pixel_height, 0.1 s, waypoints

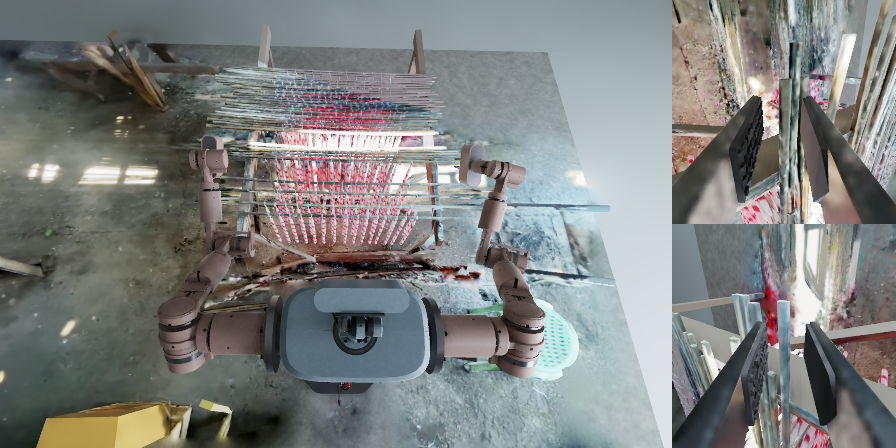R 524 1191 743, 2 82 58, -1 58 -82, 23. L -432 1166 750, -4 82 58, 7 -57 82, 23. Camera 1908, 2 93 36, 100 -2 0

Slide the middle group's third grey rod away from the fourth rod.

R458163707500500500498 L224155734500500500499
